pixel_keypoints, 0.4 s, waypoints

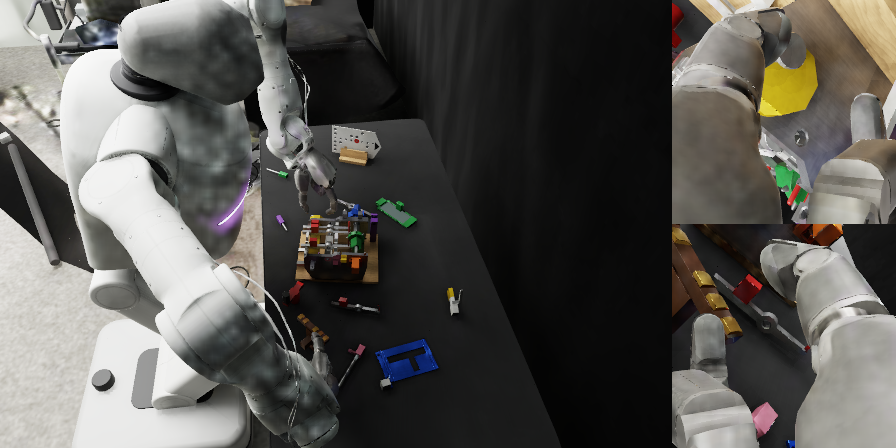R -46 253 1063, -23 -71 67, -1 -68 -73, 33, tips -47 -75 198, -45 -117 199, -24 -78 97, -5 -82 91, 16 -87 80. L -52 -40 1379, -9 92 39, 100 7 5, 46, tips -50 67 199, -48 123 199, -25 77 99, -5 79 94, 14 83 85. Camera 1058, 0 -69 -73

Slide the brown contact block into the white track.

R491762518478693514477677519i500500500 L485417500495480500469477500t500500500i500500500
